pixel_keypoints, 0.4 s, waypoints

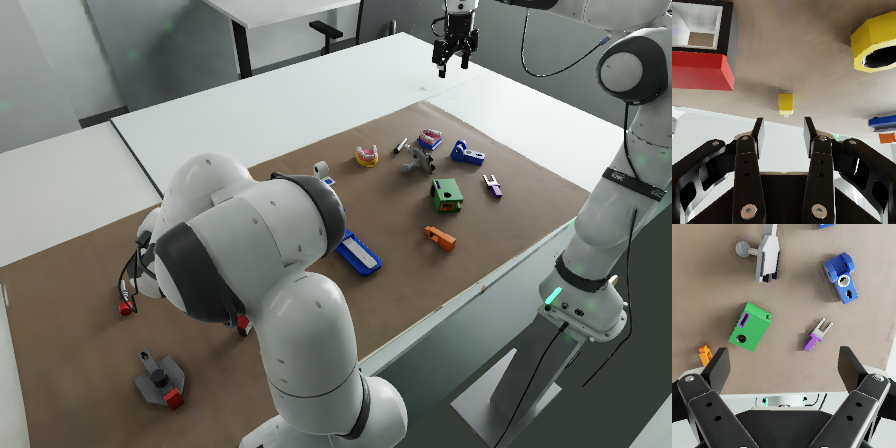R 332 -426 1168, 8 75 65, 82 -42 38, 87. L -131 192 960, 77 57 29, 24 -68 70, 42. Camera 868, 0 -71 -70

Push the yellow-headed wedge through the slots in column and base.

L416594511461619510454648516
